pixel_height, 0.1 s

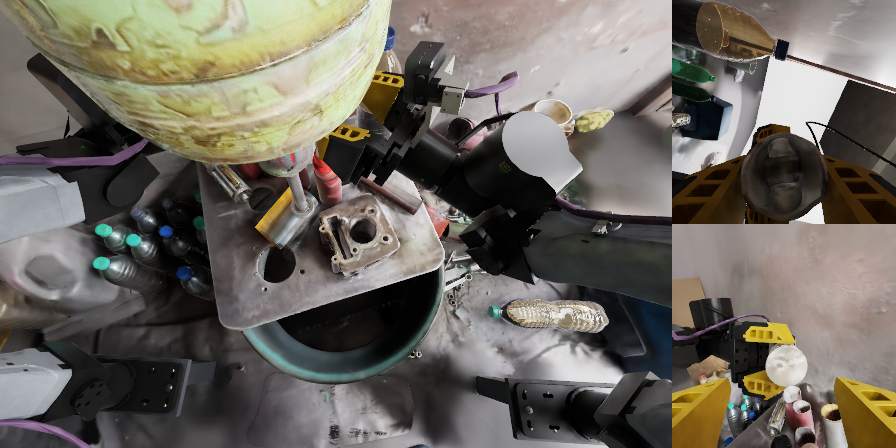R -1 258 251, -83 -22 52, 49 16 86, 77. L -67 269 288, 93 6 37, -5 -96 26, 46. Camera 542, -3 92 38, 100 4 0

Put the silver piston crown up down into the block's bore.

R340097296503499504499 L289081287505503497454
